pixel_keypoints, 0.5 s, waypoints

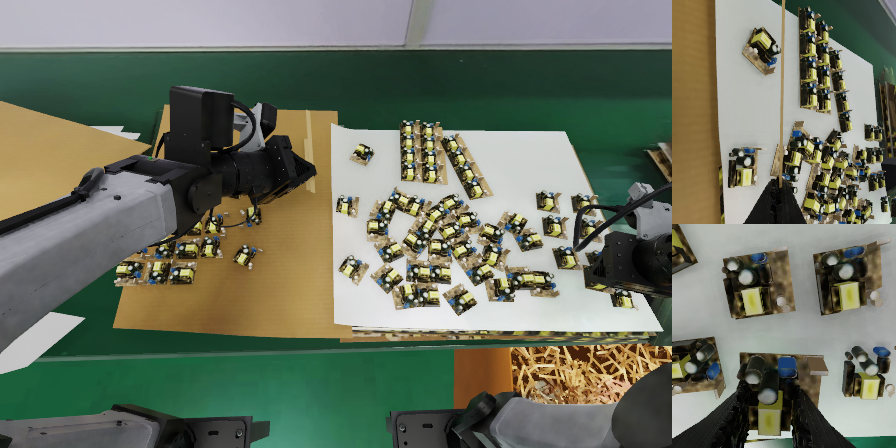R 399 78 489, 3 34 94, 97 20 -10, 23. L -42 -86 523, 68 -16 72, 66 -31 -69, 2. Camera 523, 1 -49 -87

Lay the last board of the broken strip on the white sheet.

R838561521757591509771595514 L374400579440413589433419578
